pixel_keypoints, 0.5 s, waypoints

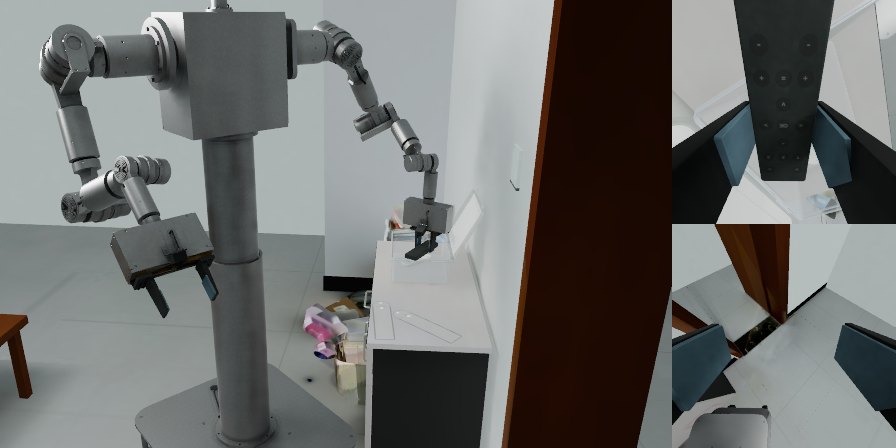R -252 128 1009, 49 81 -31, -77 23 -60, 82. L 290 71 1926, -3 94 34, -82 -22 53, 41. Base. Camera 845, 0 -94 -34

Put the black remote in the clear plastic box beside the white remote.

R326526500380598500325626500 L591471526584517528594525524 B500500500
